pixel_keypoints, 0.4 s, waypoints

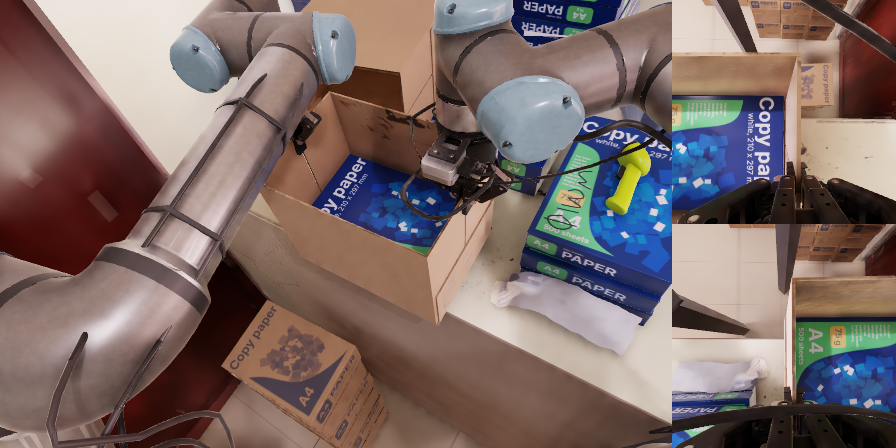R 192 -30 692, 19 59 78, -81 -36 47, 5. L -69 -143 842, 18 60 78, -81 -36 46, 5. Camera 846, -22 -56 -80

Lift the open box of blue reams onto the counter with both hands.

R666356515665447517653441513 L475282515486360513495363516
